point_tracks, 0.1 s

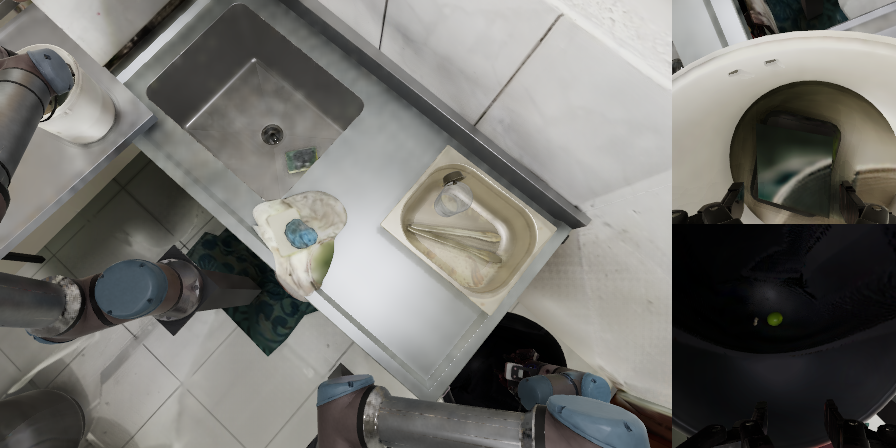R 509 431 1193, -29 14 95, -62 73 -30, 49. L -658 -320 941, 9 -3 100, -89 45 9, 77. Camera 1893, 0 -17 -98
0: (533.3, 374.4, 1.079)
1: (508.5, 356.1, 1.203)
2: (497.4, 375.0, 1.182)
10: (17.6, 73.3, 0.822)
11: (46.1, 100.8, 0.946)
12: (79.2, 81.3, 0.937)

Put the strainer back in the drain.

0: (533.3, 374.3, 1.079)
1: (508.5, 356.1, 1.203)
2: (497.4, 375.0, 1.182)
10: (10.6, 68.1, 0.804)
11: (40.6, 96.7, 0.927)
12: (74.2, 76.9, 0.918)
